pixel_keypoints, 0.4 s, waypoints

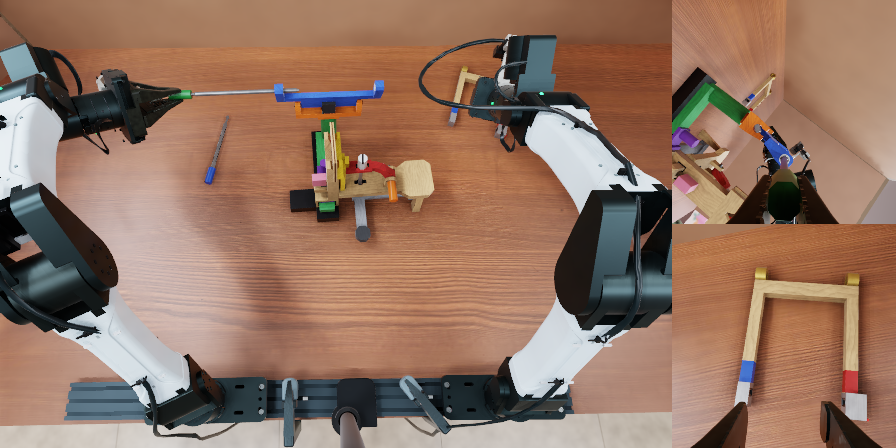R 291 -237 780, 9 -37 93, 98 19 -2, 38. L -266 -210 680, 80 -36 48, -2 -82 -58, 14. Camera 787, 0 -31 -95

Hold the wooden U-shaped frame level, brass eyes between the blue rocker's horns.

R689294564656296563687307559 L260335500337300506340319494
